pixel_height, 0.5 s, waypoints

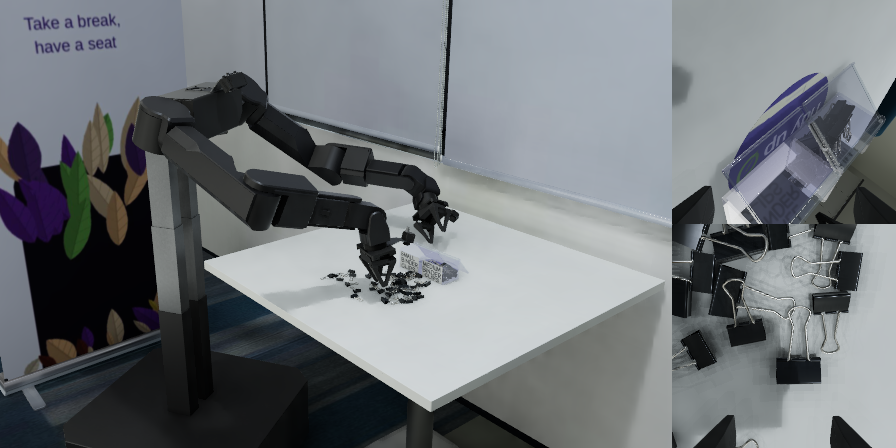R 112 743 1629, 16 99 -1, 36 -7 -93, 39. L 293 744 1950, 13 56 -82, 50 -75 -44, 60. Camera 802, 0 34 94, 100 0 0

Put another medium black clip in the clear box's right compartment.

R383293027506501503501 L436234058500500500501
